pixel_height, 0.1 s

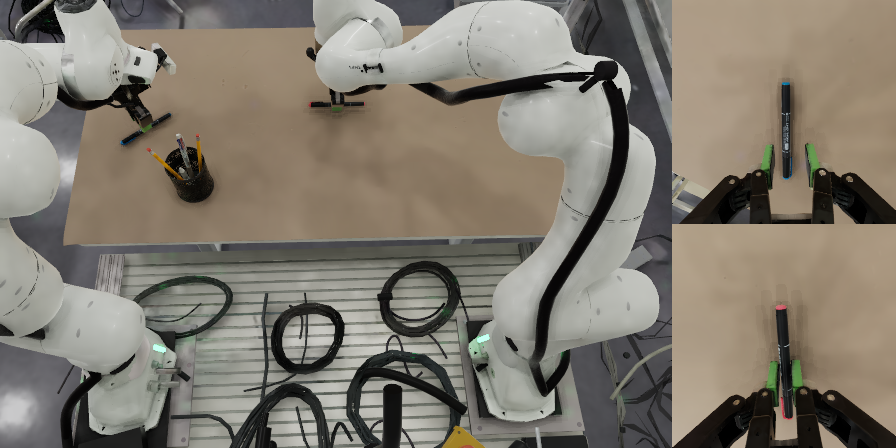R 16 1022 780, 1 100 -1, 4 -1 -100, 10. L -427 1006 712, 0 100 0, 66 0 -76, 31. Camera 1049, 1 91 42, 100 -1 0

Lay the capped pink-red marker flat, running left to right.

R336105016501500500490 L144125021500501500499
